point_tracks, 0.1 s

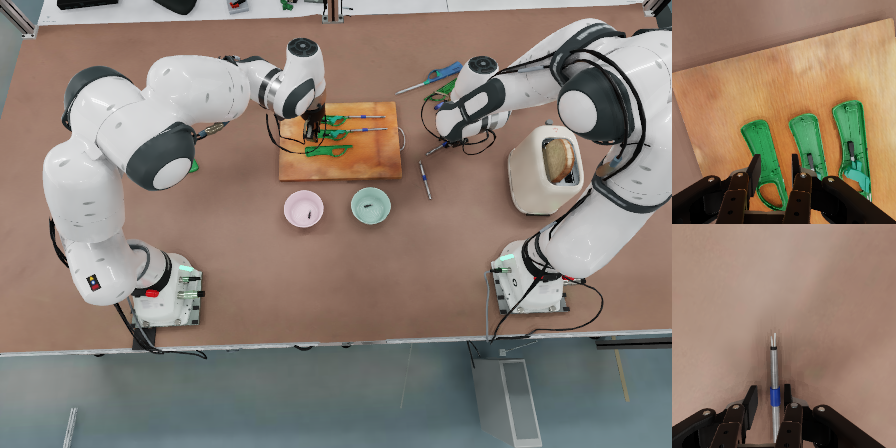R 363 -275 1236, 2 33 94, 51 81 -30, 30. L -64 -282 1173, 2 34 94, 20 -92 33, 34. Camera 1098, -1 -33 -94
0: (455.2, 119.9, 1.123)
1: (440.7, 135.8, 1.244)
2: (449.7, 146.9, 1.229)
10: (312.5, 111.0, 1.060)
11: (317.4, 127.5, 1.181)
12: (313.7, 142.0, 1.164)

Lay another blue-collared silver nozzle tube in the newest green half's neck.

0: (455.1, 119.8, 1.122)
1: (440.3, 135.8, 1.243)
2: (449.3, 147.0, 1.228)
10: (291.4, 97.9, 1.066)
11: (300.2, 118.0, 1.186)
12: (290.1, 129.7, 1.169)
